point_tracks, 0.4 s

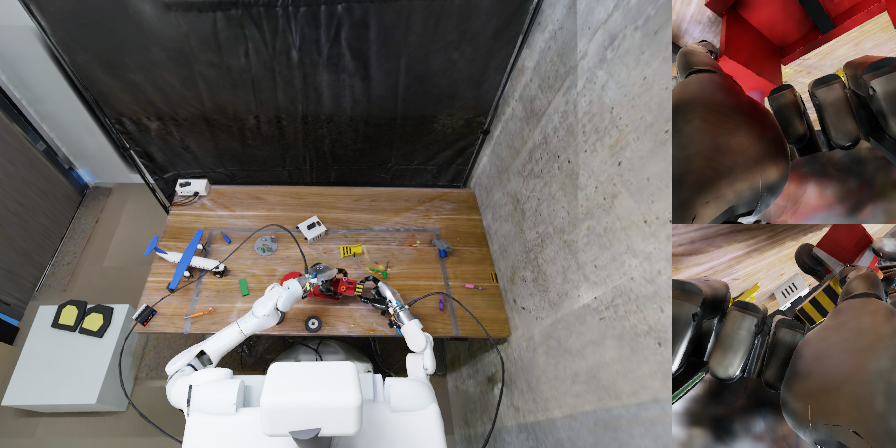R 95 254 1353, -87 5 49, -27 80 -54, 41, tips -30 -136 240, -29 -190 242, -7 -144 142, 13 -146 138, 32 -150 128. L 20 242 1367, 49 58 65, 24 -81 54, 56, tips -39 136 234, -41 207 235, -12 152 144, 5 158 133, 24 162 123. Camera 1373, 2 -55 -83
0: (390.6, 292.2, 1.294)
1: (362.6, 283.5, 1.369)
2: (359.0, 297.9, 1.336)
3: (-0.030, -0.136, 0.240)
4: (-0.029, -0.190, 0.242)
5: (-0.007, -0.144, 0.142)
6: (0.013, -0.146, 0.138)
7: (0.032, -0.150, 0.128)
10: (325.3, 271.6, 1.289)
11: (343.4, 278.1, 1.388)
12: (338.8, 296.0, 1.346)
13: (-0.039, 0.136, 0.234)
14: (-0.041, 0.207, 0.235)
15: (-0.012, 0.152, 0.144)
16: (0.005, 0.158, 0.133)
17: (0.024, 0.162, 0.123)

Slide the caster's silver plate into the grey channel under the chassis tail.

0: (388.7, 291.9, 1.296)
1: (359.6, 288.1, 1.360)
2: (358.4, 292.8, 1.350)
4: (-0.029, -0.189, 0.242)
10: (325.4, 271.6, 1.289)
11: (342.3, 283.1, 1.376)
12: (340.3, 290.9, 1.358)
14: (-0.040, 0.207, 0.235)
